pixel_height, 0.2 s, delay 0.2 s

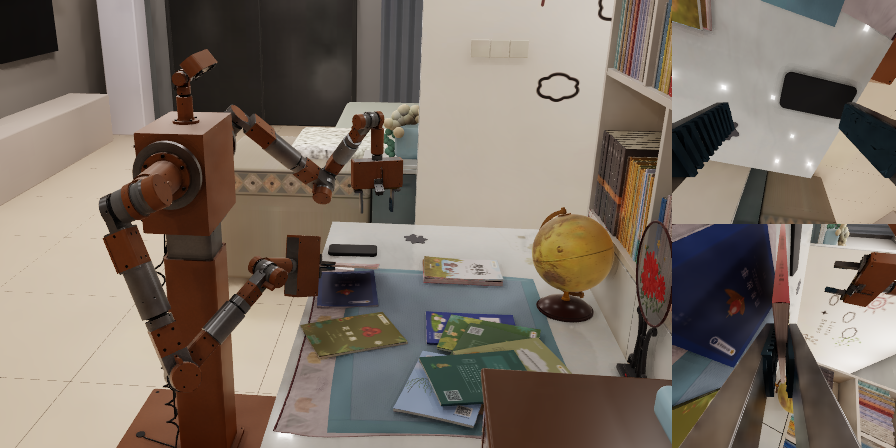R -18 767 1767, 59 32 74, 5 -93 37, 6. L 129 724 2135, 1 100 0, -99 1 -15, 88. Base. Head 0 52. Camera 877, 0 34 94, 100 0 0

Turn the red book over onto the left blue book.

R330268104500500499494 L376208153500500500499 E500499
